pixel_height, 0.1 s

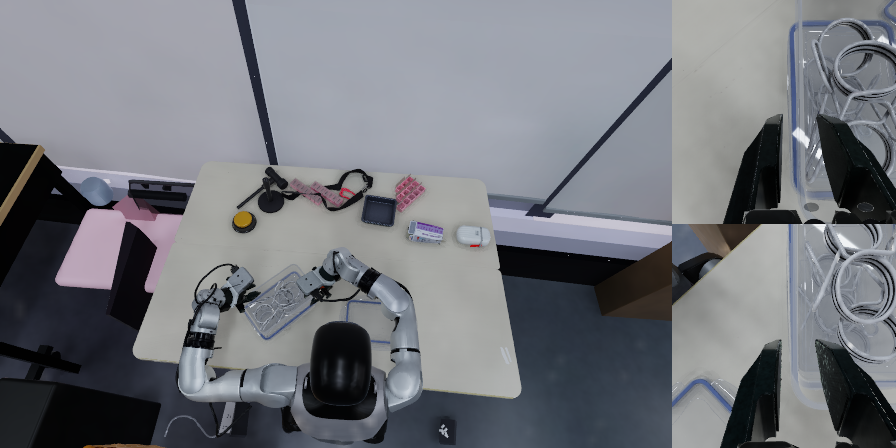R -70 1041 346, -48 78 -40, -63 1 77, 23. L -228 1040 372, 55 71 44, 63 -1 -78, 23. Camera 1175, 0 87 49, 100 -1 0

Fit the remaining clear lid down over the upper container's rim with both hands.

R310296159501500500501 L254287161500500500501
